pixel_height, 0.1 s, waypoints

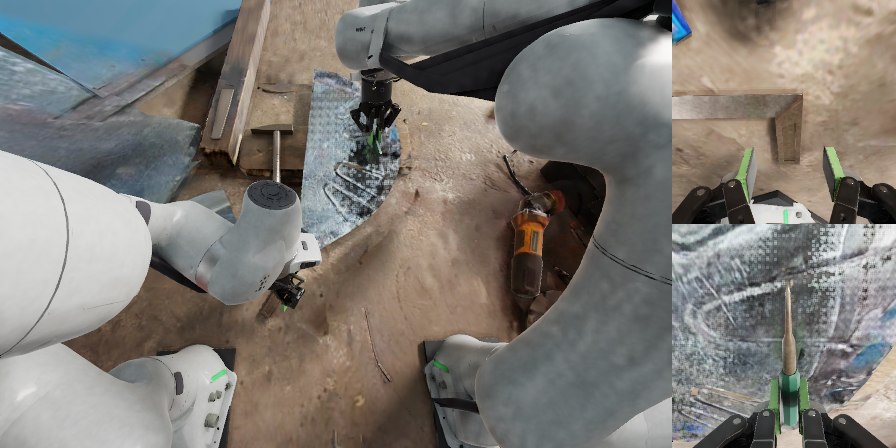R 116 640 519, 7 94 -34, 98 1 22, 17. L -136 678 90, -15 95 -29, 87 -1 -48, 64. Camera 710, 1 93 38, 100 -2 0

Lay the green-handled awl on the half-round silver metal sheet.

R373140056500499499484 L274298020498502501501
